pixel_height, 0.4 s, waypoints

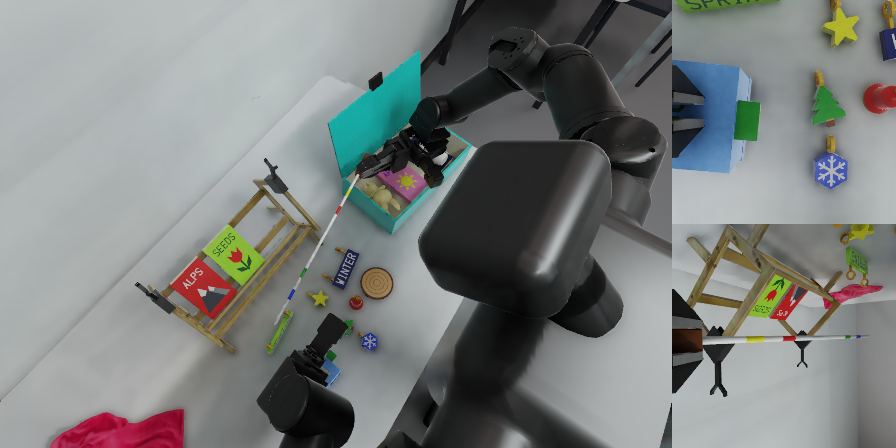R 71 790 538, -88 0 -48, 0 -100 0, 18. L -50 892 68, 10 98 15, 81 1 -59, 12. Camera 989, 0 90 44, 100 0 0

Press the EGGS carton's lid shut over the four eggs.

R364170198500500500482 L314369093500500500501
